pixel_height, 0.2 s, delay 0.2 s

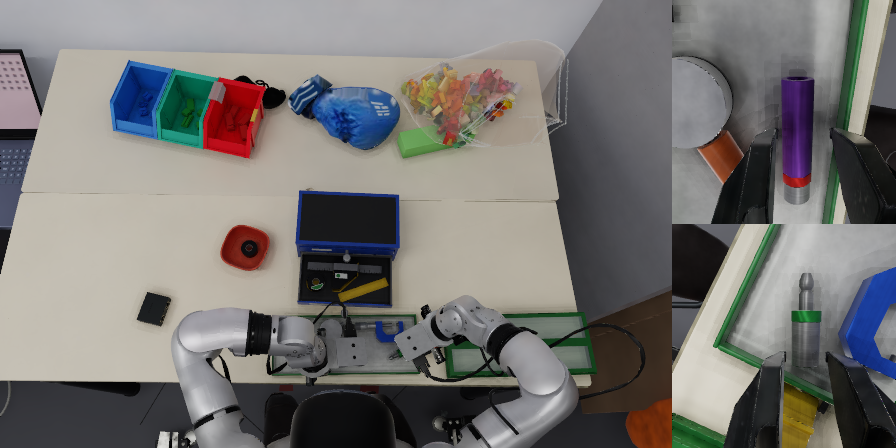R 164 985 145, -38 91 -18, -46 -1 89, 20. L -4 987 117, 21 98 1, 7 0 -100, 26. Camera 1018, 2 93 37, 100 -2 0

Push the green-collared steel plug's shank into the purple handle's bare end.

R411348025500500500499 L327361019501499500499
